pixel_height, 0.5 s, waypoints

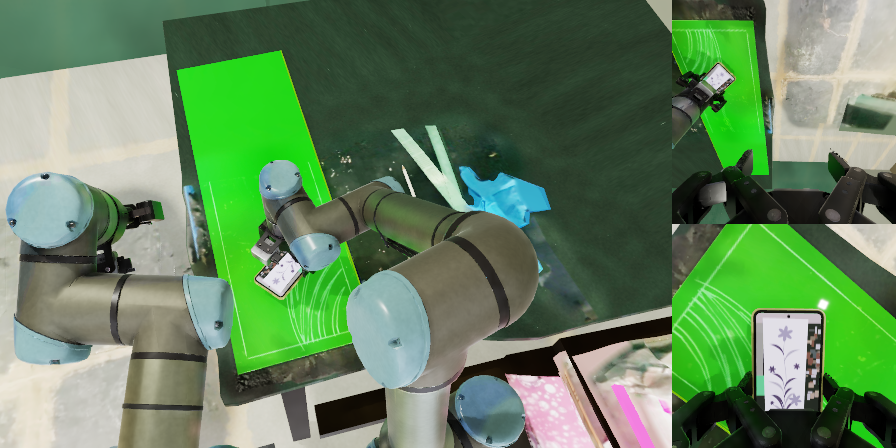R -83 1127 579, 0 100 0, -81 0 58, 81. L -323 756 452, -15 87 47, -96 -1 -27, 87. Camera 1180, 1 86 52, 100 -1 0

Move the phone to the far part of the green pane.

R279223071500500500460
